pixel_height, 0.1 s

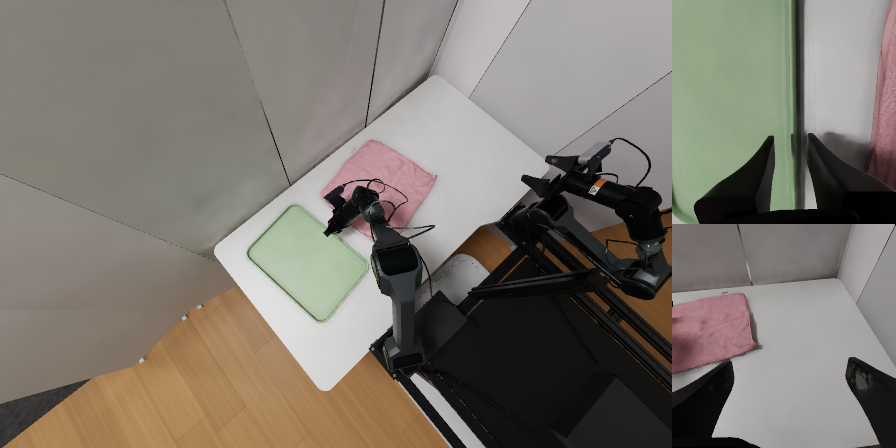R 577 710 381, -52 52 68, 80 2 59, 100. L -10 934 274, -43 89 -14, 60 40 70, 29. Camera 977, 0 96 29, 100 0 0

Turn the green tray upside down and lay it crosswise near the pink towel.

L332228038499499501501
